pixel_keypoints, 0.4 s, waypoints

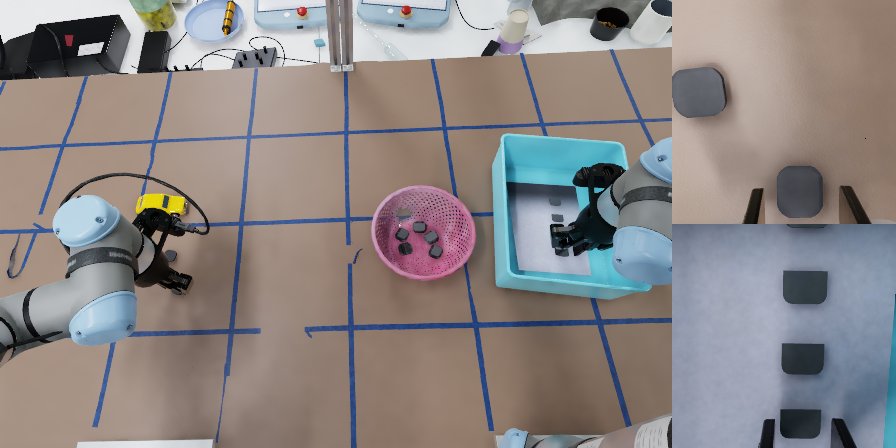R 471 51 809, 5 42 90, 99 6 -8, 34. L -331 126 819, 5 42 91, 95 26 -17, 42. Camera 806, -5 -42 -91

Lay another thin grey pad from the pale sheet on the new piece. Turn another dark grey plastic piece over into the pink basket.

R757503517712538515742541514 L316565516
